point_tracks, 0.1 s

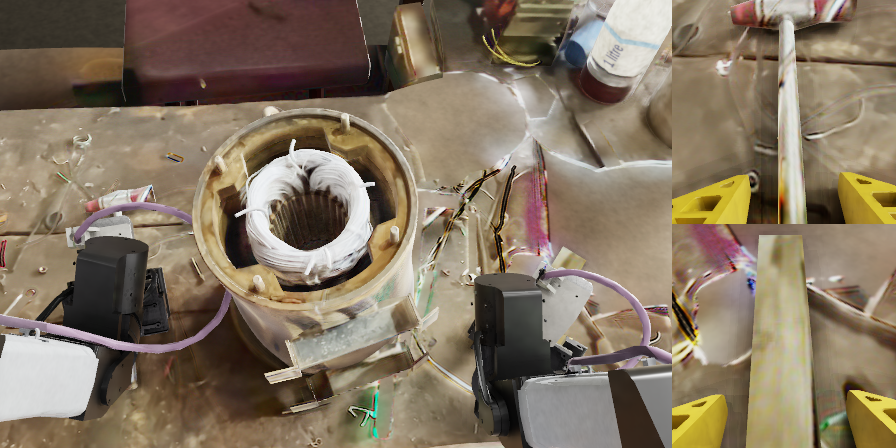R 233 123 786, 42 -16 89, 82 50 -29, 63. L -253 73 785, -21 -25 95, 97 -16 18, 46. Camera 720, 6 -55 -83
0: (513.9, 362.5, 0.678)
1: (500.6, 308.7, 0.798)
2: (563.4, 346.7, 0.774)
10: (112.8, 325.1, 0.671)
11: (152.0, 280.7, 0.791)
12: (94.7, 290.5, 0.779)

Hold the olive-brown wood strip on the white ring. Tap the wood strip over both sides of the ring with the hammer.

0: (514.9, 357.2, 0.679)
1: (501.4, 304.6, 0.799)
2: (563.4, 341.9, 0.775)
10: (113.8, 321.6, 0.672)
11: (152.7, 278.9, 0.792)
12: (95.8, 288.3, 0.780)
